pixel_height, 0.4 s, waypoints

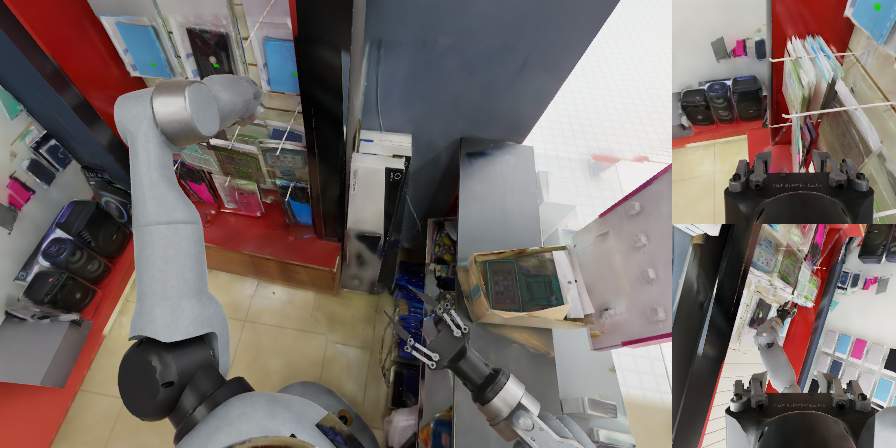R 114 578 183, -67 3 74, -70 29 -65, 60. L -420 753 769, -64 70 31, 38 -6 92, 50. Camera 858, 0 86 51, 100 0 0

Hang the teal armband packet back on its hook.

R401302279500500500500 L201136105500500500501
